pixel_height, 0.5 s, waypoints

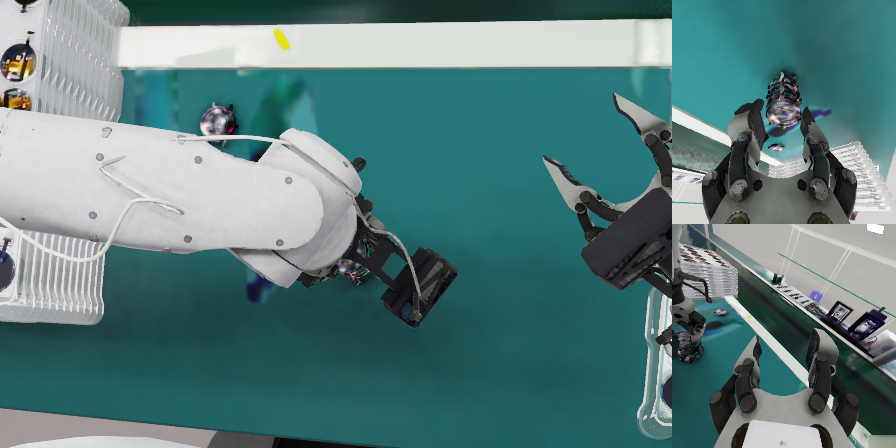R 88 607 172, -62 1 78, 73 -36 58, 66. L -140 774 103, 0 100 0, -61 0 -80, 44. Camera 859, -18 97 16, 98 19 0

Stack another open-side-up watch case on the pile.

R585132252500500500501 L344250085500501500522
